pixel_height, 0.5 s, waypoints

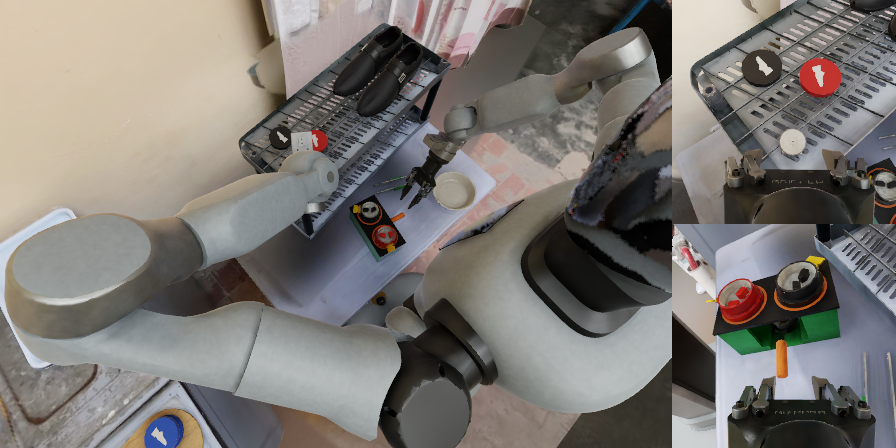R 232 1023 447, -43 76 -49, -44 30 85, 43. L -85 776 408, -12 87 48, 99 7 13, 72. Camera 1091, 0 94 34, 100 0 0

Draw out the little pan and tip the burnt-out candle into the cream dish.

R406206073497496494499 L303177315500500500501
